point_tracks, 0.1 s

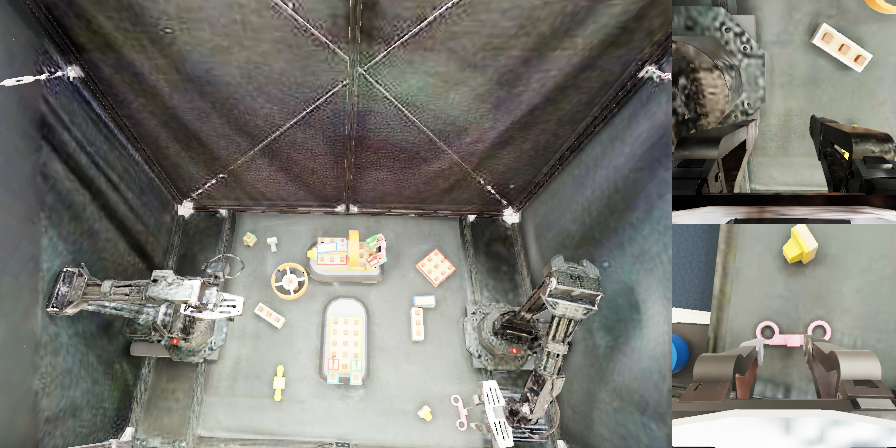R 370 521 1030, -35 48 80, -10 -87 48, 36. L -306 251 1024, 0 44 90, 100 2 -2, 45. Camera 1228, 0 -44 -90
0: (503.2, 411.8, 0.933)
1: (474.9, 427.1, 1.016)
2: (469.4, 404.0, 1.043)
10: (209.4, 305.6, 0.916)
11: (234.8, 317.0, 1.023)
12: (210.9, 316.3, 1.024)

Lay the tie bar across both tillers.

0: (500.3, 410.1, 0.950)
1: (472.9, 423.5, 1.036)
2: (467.6, 401.0, 1.061)
10: (209.3, 305.6, 0.916)
11: (234.9, 316.9, 1.023)
12: (210.8, 316.2, 1.024)
